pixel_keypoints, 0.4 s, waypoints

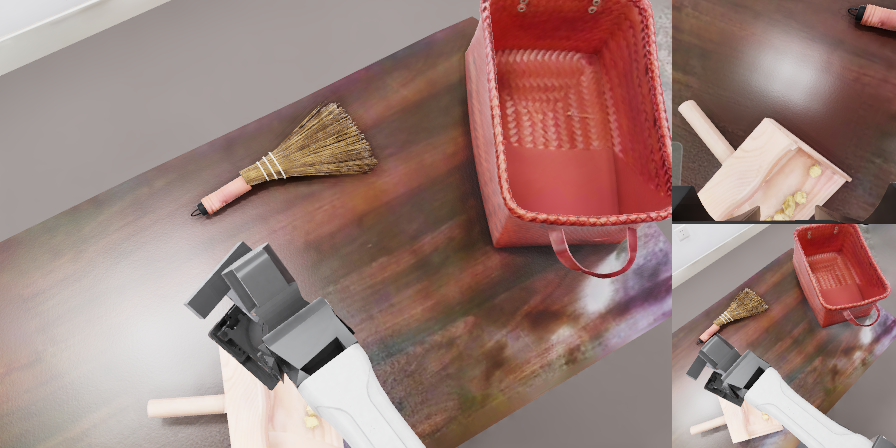R -74 163 857, -38 13 92, 60 -72 35, 47. Camera 1005, 0 -33 -94

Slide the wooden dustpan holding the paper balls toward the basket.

R432714525387767506403698512
